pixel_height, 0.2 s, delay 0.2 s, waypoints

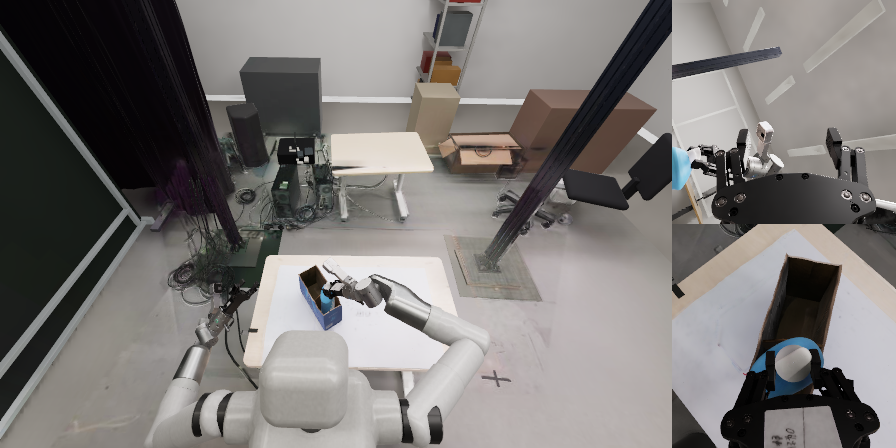R -24 973 563, -54 69 49, 66 -2 75, 31. L -321 912 541, 62 -56 55, -42 -83 -37, 69. Camera 1249, 0 73 68, 100 -1 0

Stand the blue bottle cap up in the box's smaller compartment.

R329293241497496500469 L249284337500500500501
